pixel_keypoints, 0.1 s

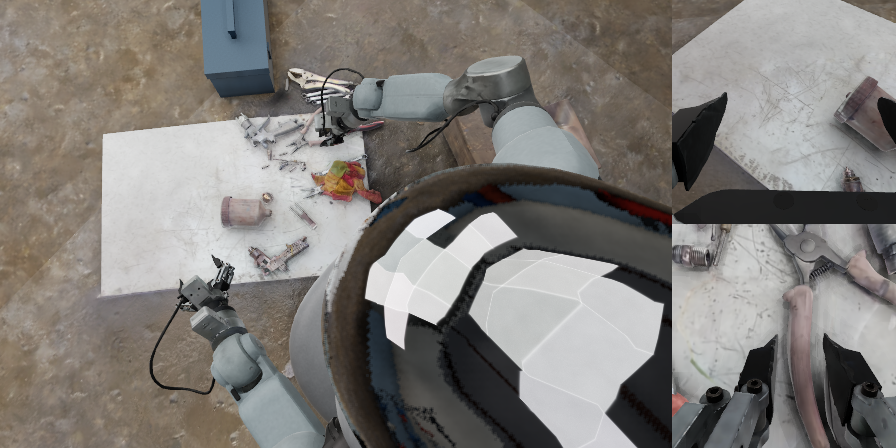R -47 -265 1254, -47 18 87, -7 -98 16, 28. L -337 106 953, -51 -52 68, 76 -64 9, 92. Camera 1219, 0 -16 -99

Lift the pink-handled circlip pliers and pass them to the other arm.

R503356507486386507485369506
